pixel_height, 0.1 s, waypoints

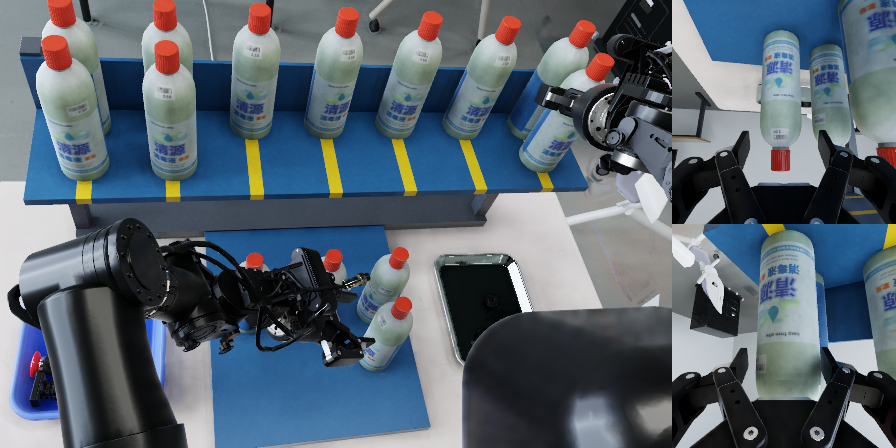R 438 541 616, 21 59 78, -97 0 26, 73. L 177 807 387, 76 59 26, -32 0 95, 72. Camera 994, 14 82 56, 99 -17 0

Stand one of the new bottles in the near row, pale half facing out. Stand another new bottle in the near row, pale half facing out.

R578103454500500500499 L363322183500503499501
